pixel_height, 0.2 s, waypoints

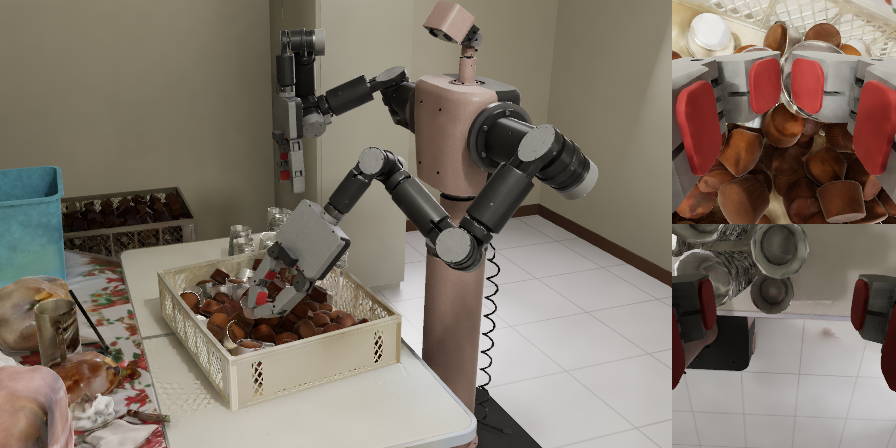R -134 669 2178, 2 100 0, -35 1 94, 106. L -172 751 1503, -59 81 -3, -53 -36 77, 10. Camera 886, 0 34 94, 100 0 0

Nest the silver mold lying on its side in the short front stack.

R291184217500500500500 L259307139499507501499
